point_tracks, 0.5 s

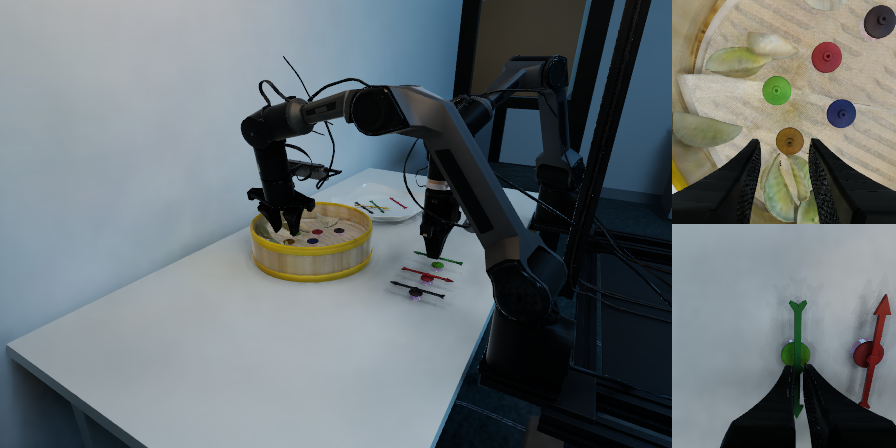R 197 54 808, -1 92 38, -52 32 -79, 7. L -102 5 840, 9 79 61, 90 20 -39, 34. Camera 399, 0 -92 -38
0: (441.5, 193.8, 0.763)
1: (437.3, 248.8, 0.819)
2: (432.8, 254.0, 0.798)
10: (276.1, 176.7, 0.767)
11: (297.7, 229.3, 0.830)
12: (275.3, 224.1, 0.851)

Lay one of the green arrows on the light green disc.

0: (442.2, 197.8, 0.764)
1: (437.6, 252.4, 0.820)
2: (433.9, 257.0, 0.802)
10: (277.1, 186.8, 0.778)
11: (299.5, 238.4, 0.838)
12: (277.3, 233.6, 0.860)
